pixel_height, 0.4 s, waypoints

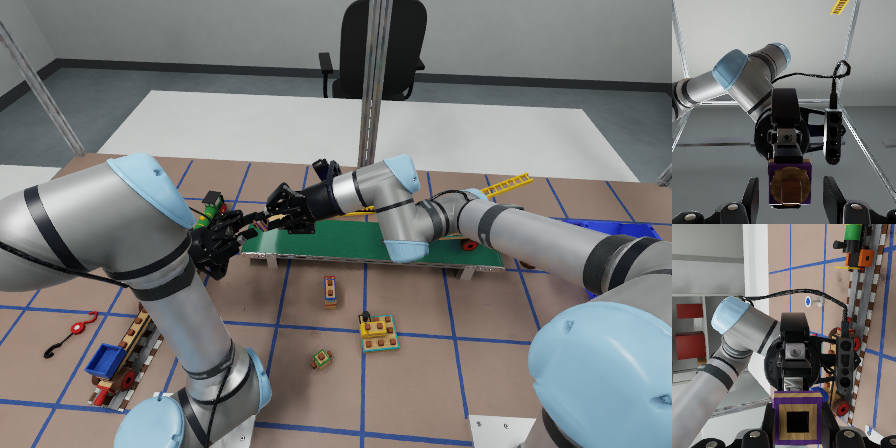R -143 542 500, -90 43 -2, 43 90 -2, 31. L -170 555 500, 90 -43 5, -4 5 100, 48. Camera 897, 1 74 67, 100 -1 0

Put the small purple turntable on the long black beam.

R265221354500500500469 L256224345501500500500
